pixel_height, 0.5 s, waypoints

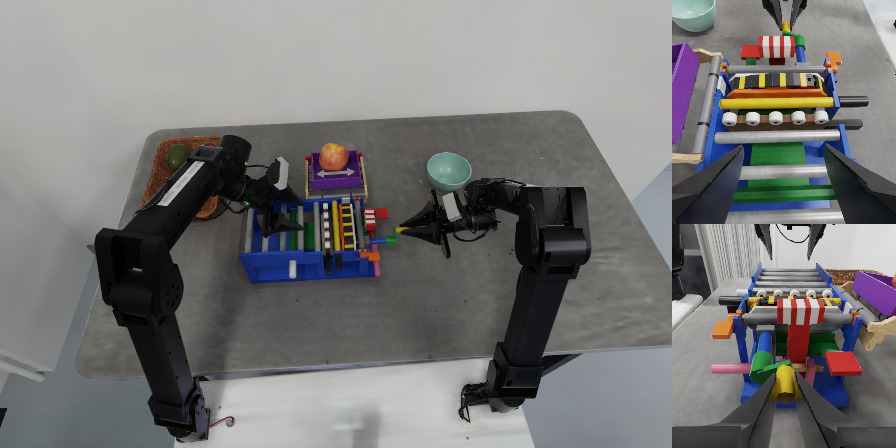R 150 749 500, -97 25 -5, -5 -2 100, 14. L -92 689 498, 74 68 3, 4 0 -100, 61. Camera 865, -1 82 57, 100 1 0

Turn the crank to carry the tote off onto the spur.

R405233101500499499486 L298215176500500500499
